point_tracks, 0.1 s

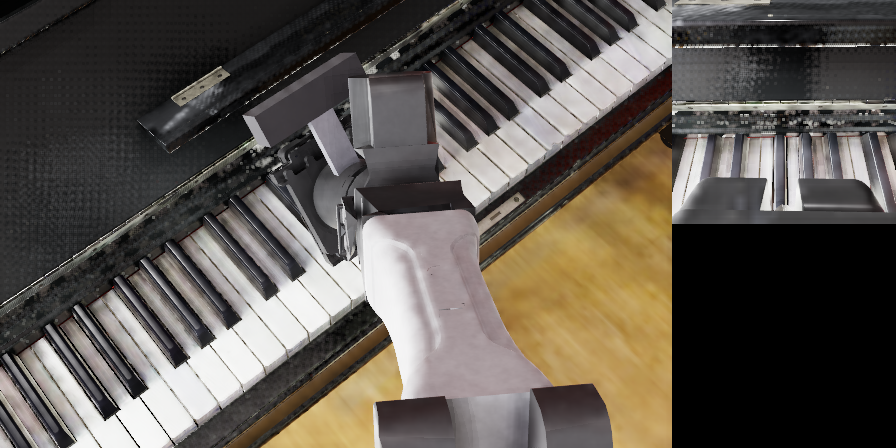R -10 -1 826, -43 -15 89, 79 -55 28, 0. Camera 751, 0 -47 -89
0: (390.0, 246.9, 0.719)
1: (315.4, 229.0, 0.823)
2: (333.5, 216.6, 0.828)

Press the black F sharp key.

0: (394.0, 231.3, 0.692)
1: (315.9, 216.4, 0.796)
2: (334.5, 203.7, 0.802)
